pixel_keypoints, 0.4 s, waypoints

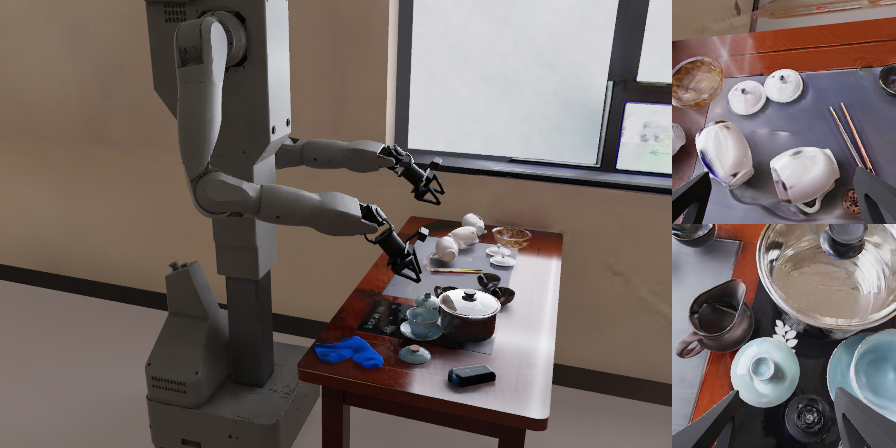R 231 145 1805, 65 75 16, -18 35 -92, 59. L 357 -94 2187, 77 64 6, -32 46 -83, 89. Base. Camera 892, 0 -94 -34

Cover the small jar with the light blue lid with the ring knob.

R542534480572570481570590475 L576426500
